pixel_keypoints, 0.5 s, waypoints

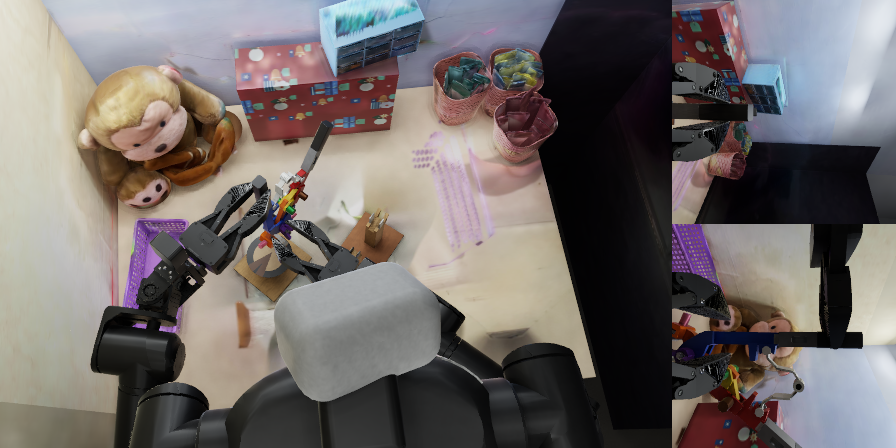R -106 17 1103, -79 -57 22, 61 -73 30, 39. L -133 -59 987, 63 -73 28, 78 58 -23, 20. Camera 1266, -2 -35 -93

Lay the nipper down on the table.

R489557499433517500449490499 L379525500430455502421446498
